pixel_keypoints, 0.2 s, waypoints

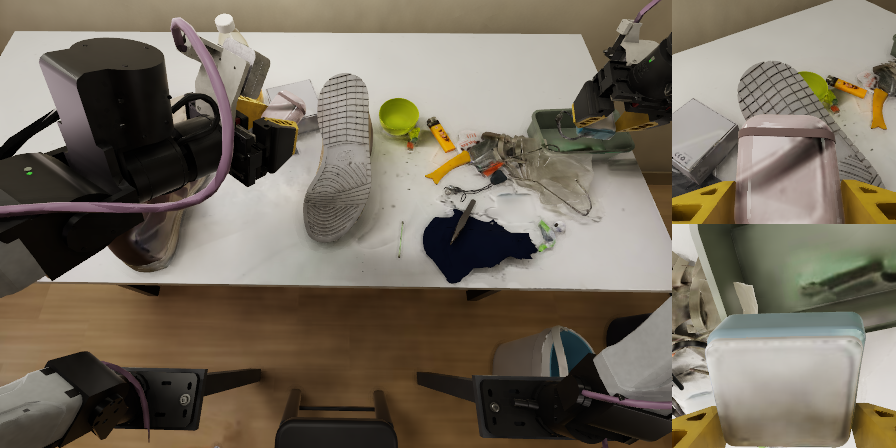R 425 -162 515, 2 33 94, 99 13 -7, 54. L -78 -130 405, 59 -47 66, 78 54 -31, 45. Camera 542, -1 -39 -92

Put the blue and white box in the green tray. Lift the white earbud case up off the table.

R826262569739349547779348559 L369376519479367474451323481
